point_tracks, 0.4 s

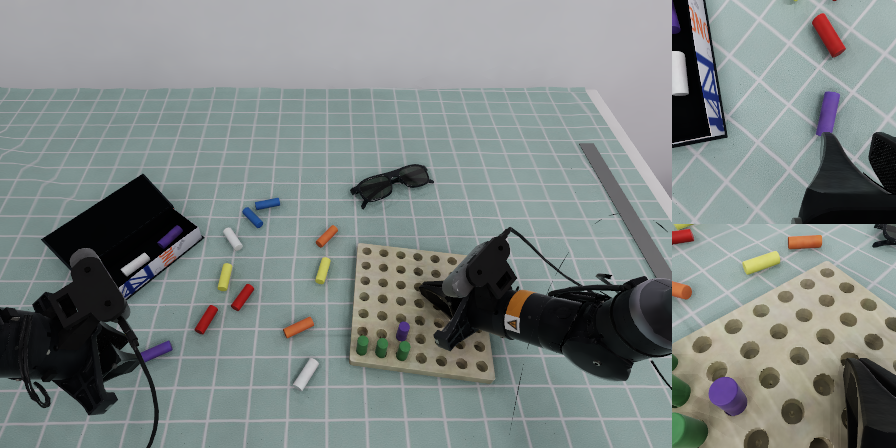R 131 93 608, -62 -10 78, 69 -55 47, 0. L -247 149 509, 27 32 91, 65 64 -42, 25. Camera 554, 2 -63 -78
0: (510.8, 313.7, 0.514)
1: (426.2, 295.6, 0.603)
2: (434.6, 286.6, 0.612)
10: (29.6, 345.8, 0.399)
11: (131.9, 367.6, 0.499)
12: (114.6, 338.4, 0.518)

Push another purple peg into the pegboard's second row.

0: (510.7, 314.4, 0.515)
1: (426.7, 298.1, 0.605)
2: (435.1, 289.1, 0.614)
10: (27.7, 348.2, 0.403)
11: (125.3, 371.5, 0.504)
12: (111.6, 338.1, 0.522)
